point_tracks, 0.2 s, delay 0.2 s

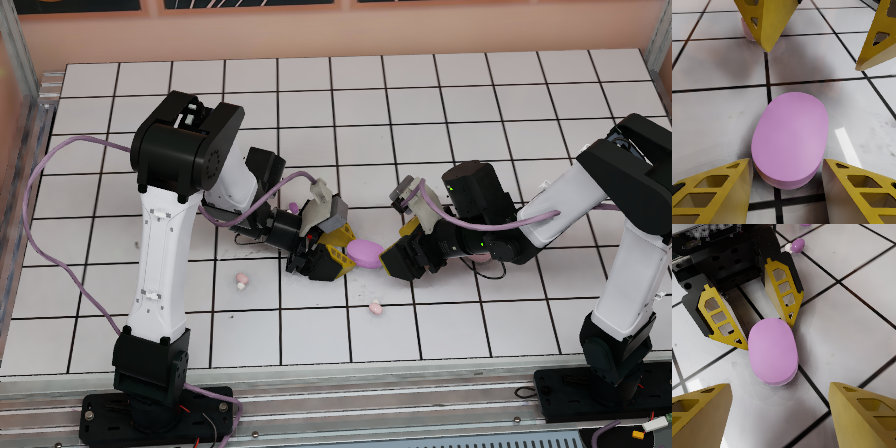R 92 32 1418, -71 12 69, 52 -57 64, 60. L 19 45 1462, 91 33 26, -7 72 -69, 38. Camera 1124, 0 -67 -74
0: (461.6, 236.2, 1.335)
1: (384.2, 261.3, 1.392)
2: (409.9, 230.0, 1.444)
10: (276.7, 227.6, 1.431)
11: (347.2, 267.5, 1.442)
12: (349.6, 239.7, 1.482)

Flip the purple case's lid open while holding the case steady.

0: (459.7, 235.4, 1.336)
1: (382.0, 260.6, 1.392)
2: (408.0, 228.8, 1.445)
10: (276.1, 226.9, 1.432)
11: (346.8, 263.9, 1.447)
12: (348.6, 241.2, 1.479)
